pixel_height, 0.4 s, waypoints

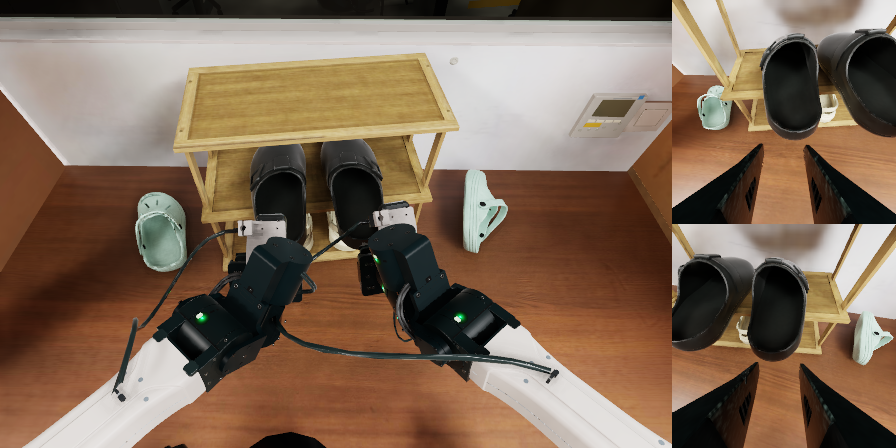R 70 529 345, -16 53 83, 98 0 19, 42. L -106 532 327, -7 54 84, 100 5 5, 41. Camera 786, 0 80 59, 100 0 0

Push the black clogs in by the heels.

R371260226504494501501 L283269225506505494501
